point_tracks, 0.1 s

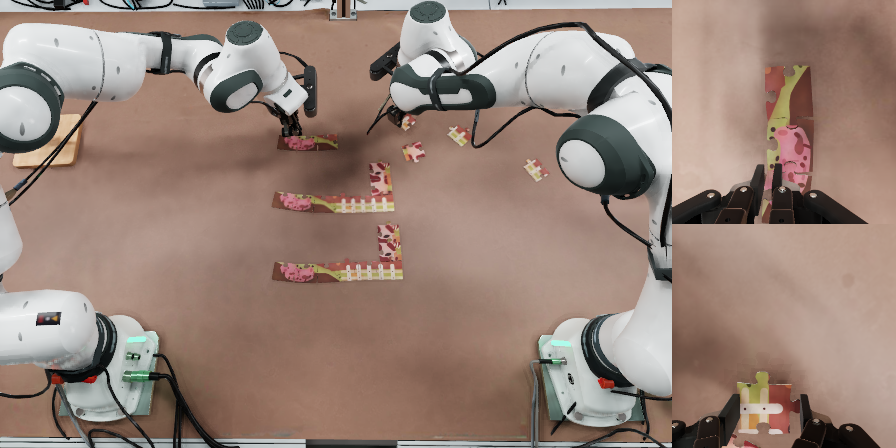R 185 -285 1174, 3 34 94, 71 -66 22, 54. L -103 -247 1163, 22 34 92, 1 94 -35, 12. Camera 1038, -2 -35 -94
0: (411.4, 88.4, 1.061)
1: (395.9, 125.4, 1.166)
2: (414.8, 108.4, 1.182)
10: (282.2, 103.4, 1.053)
11: (297.0, 135.4, 1.157)
12: (297.2, 125.0, 1.168)

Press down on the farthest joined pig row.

0: (377.6, 98.0, 1.057)
1: (370.8, 135.8, 1.159)
2: (378.0, 116.7, 1.179)
10: (269.5, 108.4, 1.046)
11: (289.5, 140.1, 1.147)
12: (290.0, 129.5, 1.158)
